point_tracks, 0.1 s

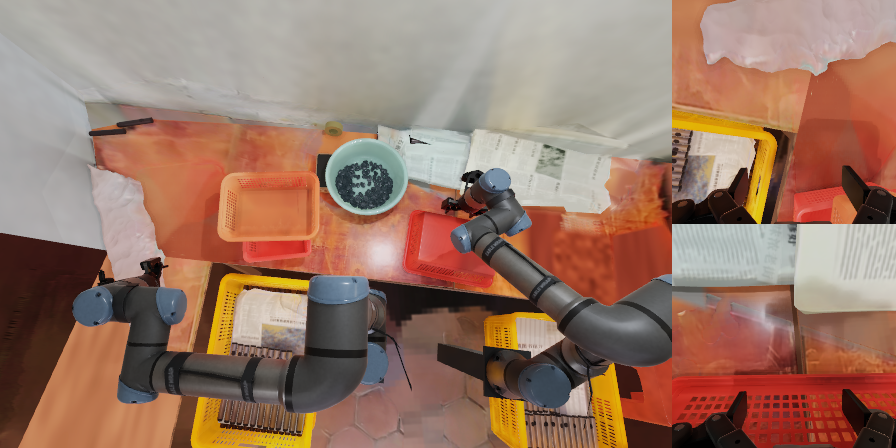R 452 -39 1229, 0 27 96, 98 20 -6, 88. L -491 168 962, -3 1 100, -13 -99 1, 88. Camera 1231, 0 -27 -96
0: (470.2, 202.7, 1.114)
1: (443.2, 210.7, 1.232)
2: (472.1, 216.4, 1.226)
10: (145.1, 289.6, 0.842)
11: (165.1, 263.5, 0.963)
12: (169.8, 300.2, 0.962)

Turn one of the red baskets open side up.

0: (469.7, 208.5, 1.108)
1: (442.7, 216.0, 1.227)
2: (471.8, 221.7, 1.220)
10: (145.1, 289.6, 0.842)
11: (165.0, 263.5, 0.963)
12: (169.9, 300.2, 0.962)
